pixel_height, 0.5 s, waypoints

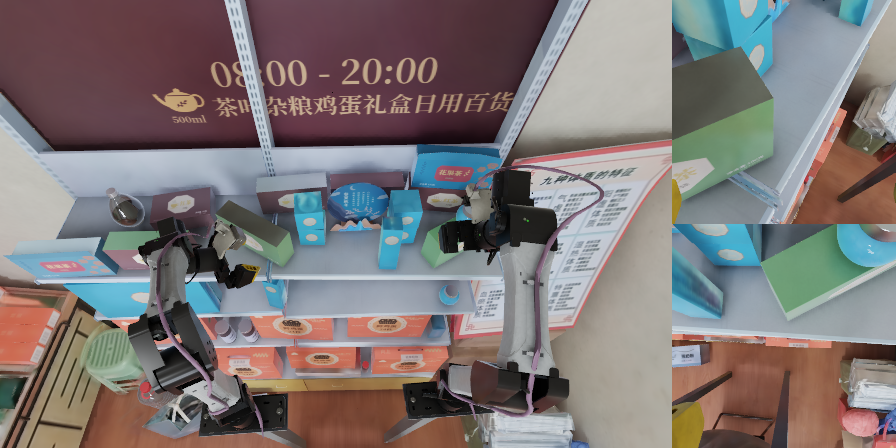R 282 679 418, -4 89 45, 100 0 8, 94. L -239 793 444, 74 54 40, 51 -8 -86, 94. Camera 1244, -2 83 56, 100 2 0

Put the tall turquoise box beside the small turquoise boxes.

R470239565 L245300322508477503501
